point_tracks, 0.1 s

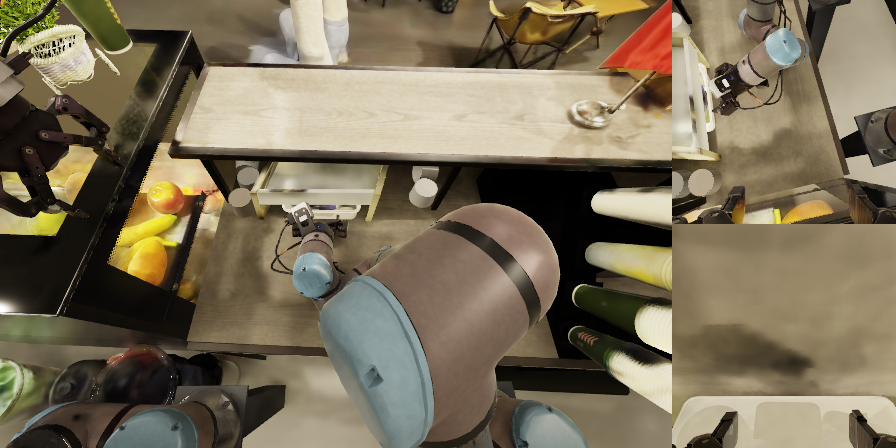R -42 -19 818, 1 -41 91, -100 -2 1, 87. L -329 -47 395, 28 51 81, -25 86 -45, 83. Camera 747, 0 -46 -89
0: (318.9, 235.9, 0.709)
1: (340.1, 218.1, 0.818)
2: (303.5, 217.3, 0.819)
10: (-4.8, 122.1, 0.297)
11: (79.4, 221.5, 0.372)
12: (124.9, 162.7, 0.418)

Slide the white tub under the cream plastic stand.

0: (319.9, 228.5, 0.718)
1: (340.6, 211.7, 0.828)
2: (304.3, 211.2, 0.828)
10: (-4.5, 122.2, 0.297)
11: (79.6, 221.5, 0.372)
12: (124.9, 162.8, 0.418)
